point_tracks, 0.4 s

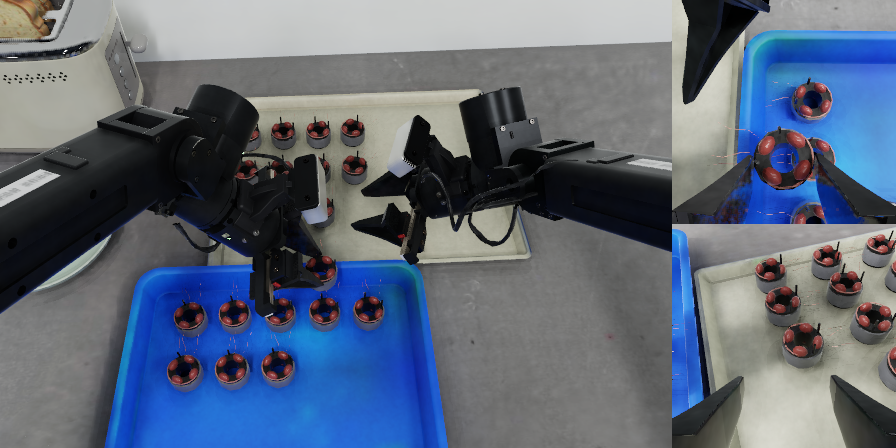R 36 -18 683, -80 16 57, 26 -77 58, 50. L -26 46 615, 59 45 67, 6 81 -59, 35. Camera 604, 0 -59 -81
0: (459.2, 189.6, 0.614)
1: (358.8, 231.8, 0.663)
2: (372.5, 187.6, 0.703)
10: (232.4, 215.5, 0.534)
11: (312.7, 289.2, 0.599)
12: (310.9, 245.5, 0.631)

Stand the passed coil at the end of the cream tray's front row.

0: (461.2, 194.8, 0.603)
1: (361.4, 250.1, 0.640)
2: (365.2, 201.3, 0.682)
10: (230.4, 192.5, 0.544)
11: (310.9, 263.1, 0.610)
12: (310.4, 233.1, 0.634)
